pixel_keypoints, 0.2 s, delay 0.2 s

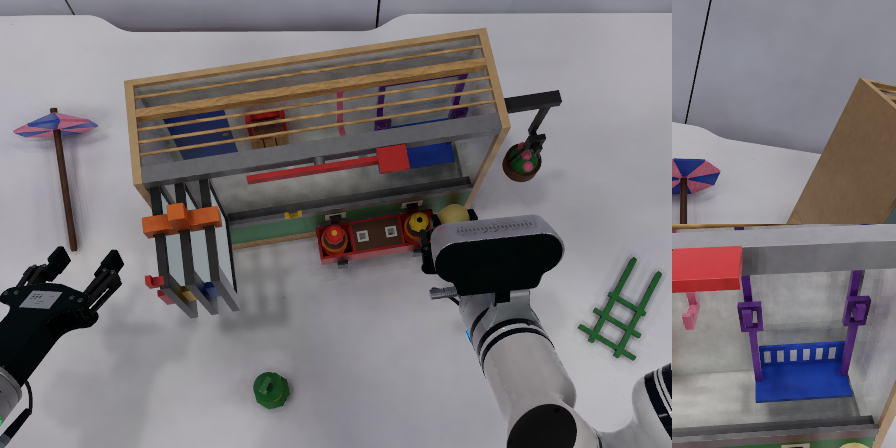R 123 2 780, -10 -49 87, 99 -13 4, 31. L -233 38 699, 30 -63 72, 93 4 -36, 53. Camera 868, 0 -30 -96

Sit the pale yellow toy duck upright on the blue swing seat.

R630572504578482502621472502 L169708500284564499216557501
